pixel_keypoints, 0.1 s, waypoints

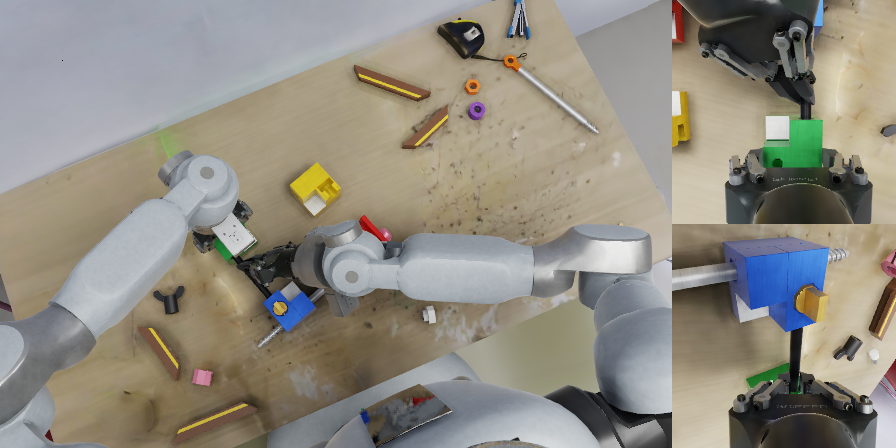R -164 73 1205, -67 7 74, -64 46 -62, 12. L -195 18 1223, -2 21 98, -76 64 -15, 66. Camera 1239, 0 -22 -98

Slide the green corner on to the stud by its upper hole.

R449559499417552503399571496 L383495501384528503403505498
